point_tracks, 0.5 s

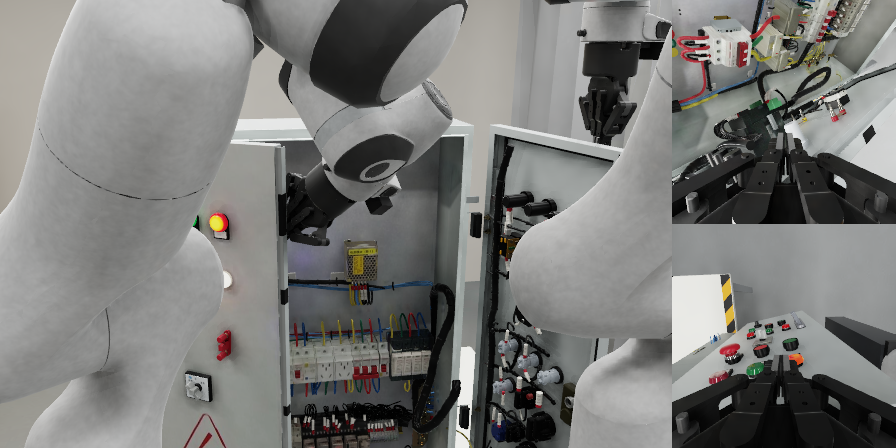R 402 -114 970, 0 96 26, 11 26 -96, 1. L -85 14 976, -64 52 57, 36 85 -37, 1. Camera 547, 0 -96 -27
0: (609.8, 67.2, 0.938)
1: (597.6, 147.7, 0.980)
2: (604.7, 149.8, 0.960)
10: (329.9, 189.7, 0.908)
11: (282.3, 239.0, 0.972)
12: (277.7, 226.9, 0.980)

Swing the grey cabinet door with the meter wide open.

0: (608.8, 66.6, 0.934)
1: (596.5, 147.4, 0.976)
2: (603.2, 149.4, 0.957)
10: (280.4, 187.3, 0.839)
11: (233.5, 248.2, 0.892)
12: (230.4, 237.1, 0.904)
